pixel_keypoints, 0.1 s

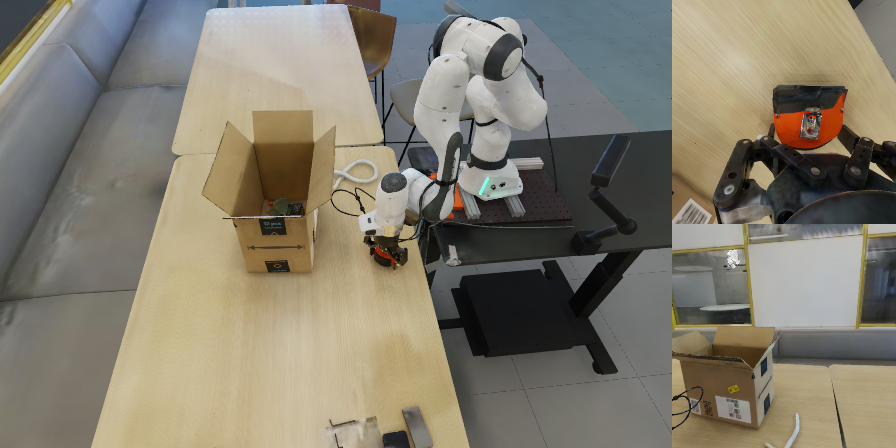R 154 120 1363, 1 67 74, 78 47 -43, 88. Camera 1104, 0 -67 -74

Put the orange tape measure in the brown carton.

R550518501533541501560566501
